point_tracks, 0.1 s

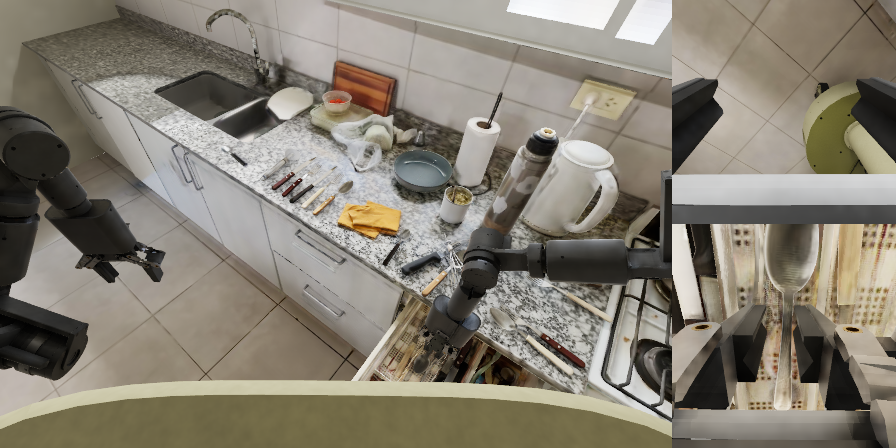R 247 314 805, 0 66 75, -77 -48 42, 19. L -408 112 656, 1 68 73, 100 -2 0, 78. Base. Camera 688, 0 -66 -75
0: (446.6, 328.7, 0.715)
1: (441.4, 353.7, 0.796)
2: (427.4, 343.8, 0.813)
10: (105.4, 241.0, 0.568)
11: (160.8, 278.2, 0.656)
12: (113.1, 279.1, 0.656)
base: (0.000, 0.000, 0.000)

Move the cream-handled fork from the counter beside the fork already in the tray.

0: (447.2, 327.7, 0.708)
1: (442.2, 353.1, 0.789)
2: (427.5, 342.9, 0.806)
10: (105.5, 241.0, 0.568)
11: (160.8, 278.1, 0.656)
12: (113.1, 279.1, 0.656)
